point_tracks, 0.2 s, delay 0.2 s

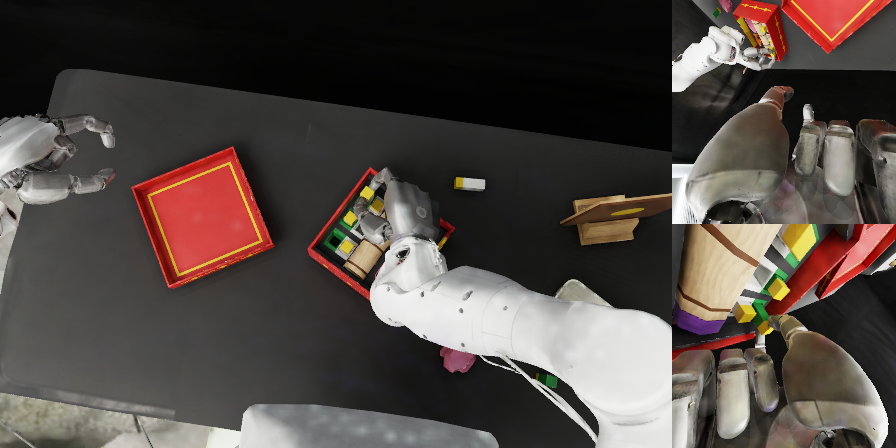R 51 -50 974, -46 -22 86, -66 74 -16, 15, tips -46 -83 193, -43 -106 194, -26 -77 96, -8 -80 90, 10 -87 79. L -307 -88 790, 64 8 76, -11 -98 19, 30, tips -48 76 194, -46 114 194, -25 79 99, -6 81 93, 14 87 84. Camera 1030, 0 -19 -98
0: (407.8, 208.5, 0.871)
1: (374.1, 186.3, 0.977)
2: (360.1, 201.9, 0.972)
3: (-0.046, -0.083, 0.193)
4: (-0.043, -0.106, 0.194)
5: (-0.026, -0.077, 0.096)
6: (-0.008, -0.080, 0.090)
7: (0.010, -0.087, 0.079)
10: (12.6, 142.4, 0.699)
11: (106.8, 140.9, 0.795)
12: (108.1, 176.6, 0.785)
13: (-0.048, 0.076, 0.194)
14: (-0.046, 0.114, 0.194)
15: (-0.025, 0.079, 0.099)
16: (-0.006, 0.081, 0.093)
17: (0.014, 0.087, 0.084)

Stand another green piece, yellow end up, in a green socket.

0: (407.2, 209.4, 0.876)
1: (370.7, 190.7, 0.981)
2: (362.9, 199.4, 0.978)
10: (12.5, 142.2, 0.699)
11: (106.7, 140.0, 0.795)
12: (108.1, 177.2, 0.785)
